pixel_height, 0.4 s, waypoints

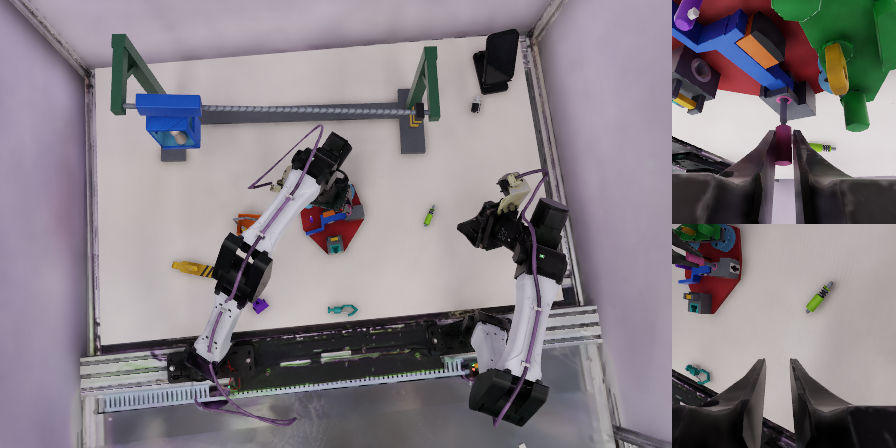R 289 1207 230, -55 61 57, 83 49 27, 20. L 31 1317 293, 16 98 -10, 30 4 95, 11. Camera 1391, 1 98 19, 100 -1 0

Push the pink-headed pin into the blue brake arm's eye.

R467225184500500499500 L344208059501501500489
